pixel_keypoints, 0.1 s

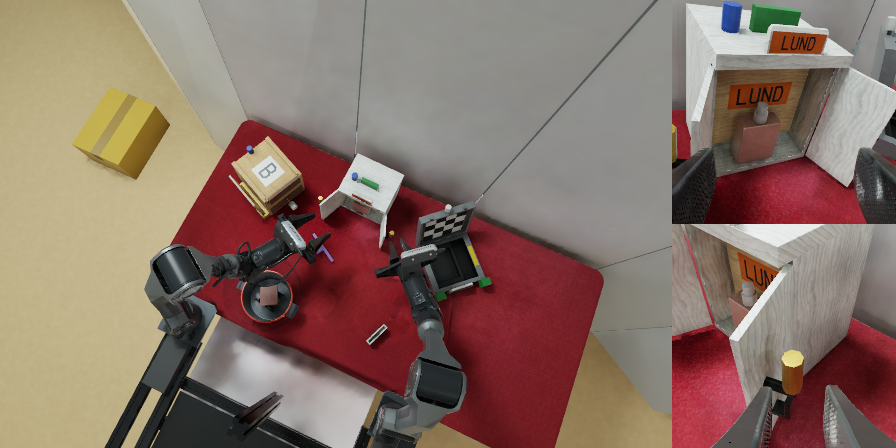R 167 56 1187, -24 -73 65, 96 -27 5, 24. L -46 6 1171, 82 -46 34, 57 70 -43, 69. Camera 1290, -1 -27 -96

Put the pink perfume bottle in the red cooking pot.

R578589492556539492568533492 L448535504496520502475482503
